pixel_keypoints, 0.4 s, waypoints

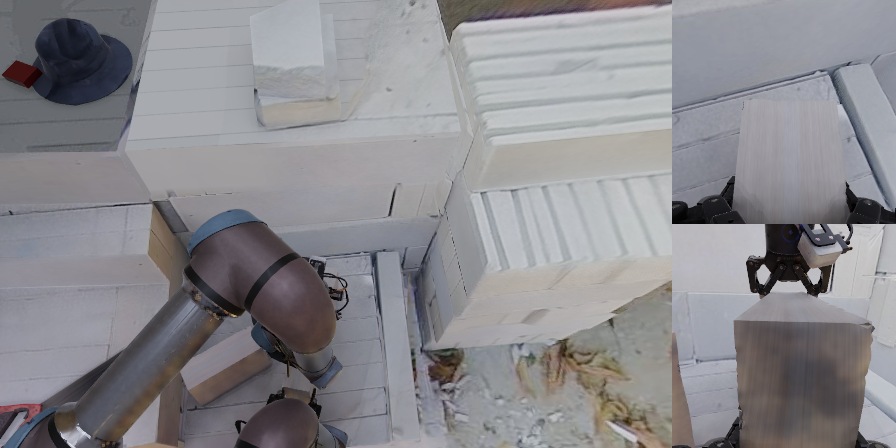R -95 441 1270, 22 -62 76, 97 18 -14, 74. L -41 193 1355, 12 15 98, 97 17 -15, 73. Camera 1480, 2 -48 -88

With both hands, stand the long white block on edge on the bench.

R453808505456743502476750507 L480601501496604503478599499
